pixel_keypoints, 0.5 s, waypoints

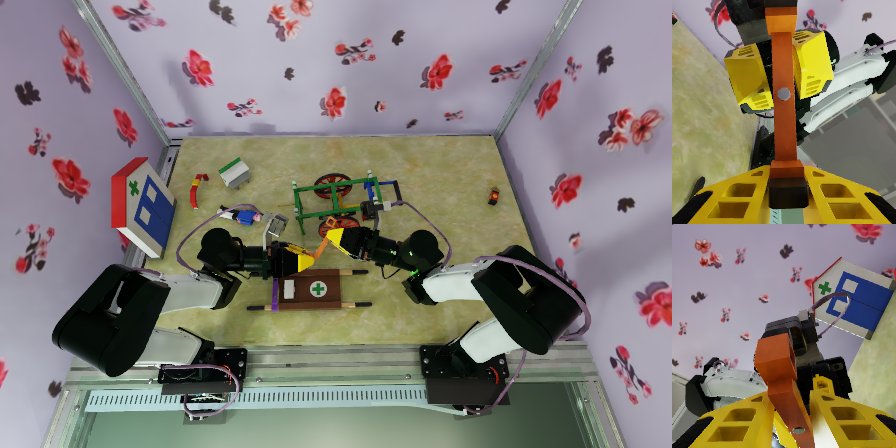R -8 25 699, -96 -28 -4, -8 12 99, 20. L -59 77 705, 100 1 -6, -6 13 -99, 16. Camera 847, 0 -50 -86

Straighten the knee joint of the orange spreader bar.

R549543505495520517496520508 L418553503473555518474553496
